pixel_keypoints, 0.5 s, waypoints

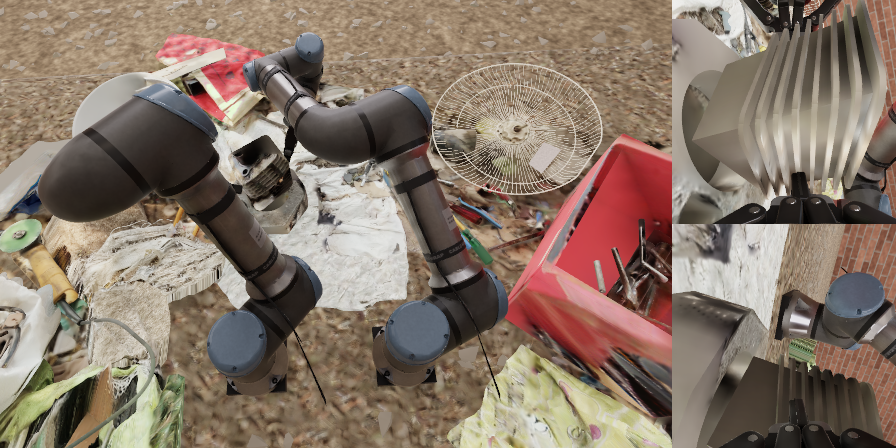R -138 -174 1077, -20 94 -26, 19 -22 -96, 0. L -261 -92 1031, 97 16 16, 19 -23 -95, 0. Camera 984, -2 -50 -87

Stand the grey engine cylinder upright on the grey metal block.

R459354508449411508450407508 L357441508403451511403453504
